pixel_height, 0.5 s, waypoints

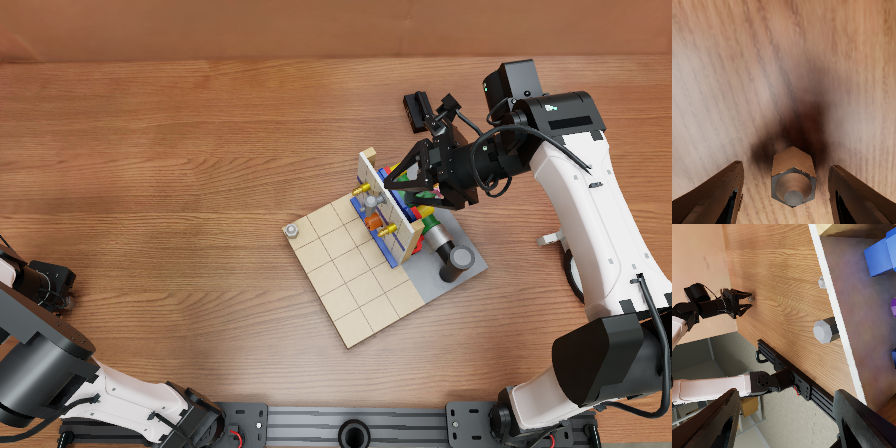R 93 617 288, -80 60 -5, 60 80 0, 57. L -497 865 178, -9 100 1, 19 0 98, 49. Camera 888, 0 93 36, 100 0 0

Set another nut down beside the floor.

R402189270500500500501 L065302014499501500495
